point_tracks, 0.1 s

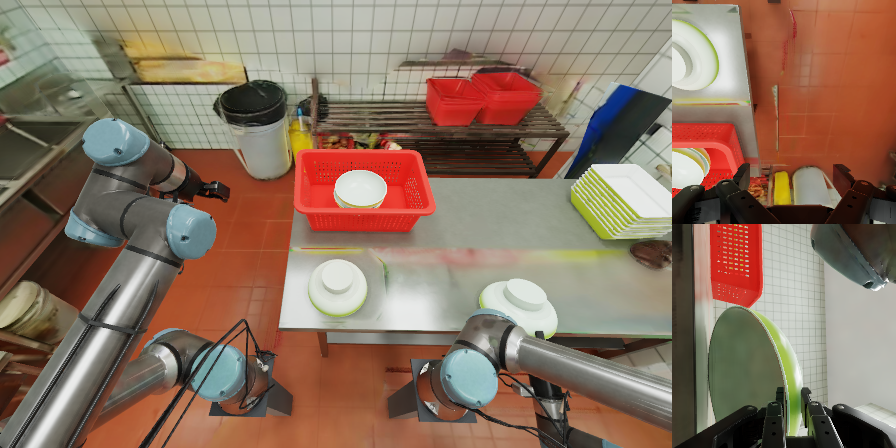R 620 341 805, 0 -97 23, 0 -23 -97, 20. L -341 -69 702, 0 18 98, -100 -2 1, 88. Camera 932, -1 -63 -78
0: (543.9, 377.2, 0.777)
1: (531.9, 333.0, 0.824)
2: (541.5, 335.3, 0.786)
10: (183.8, 183.5, 0.584)
11: (189.6, 198.2, 0.702)
12: (229.4, 198.8, 0.702)

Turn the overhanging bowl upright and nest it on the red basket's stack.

0: (552.1, 367.3, 0.747)
1: (541.6, 322.4, 0.785)
2: (546.8, 323.3, 0.765)
